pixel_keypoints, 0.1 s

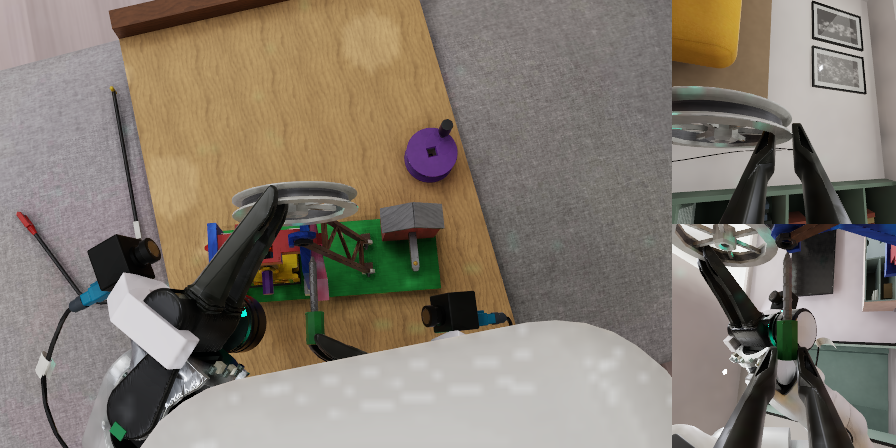R -10 93 545, -85 -47 -24, -37 19 91, 12. L -41 -11 466, 54 -84 -5, -31 -15 -94, 11. Camera 781, 0 -20 -98

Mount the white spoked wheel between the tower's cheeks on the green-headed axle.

R609778501488682509479683488 L340702500432470511444478490
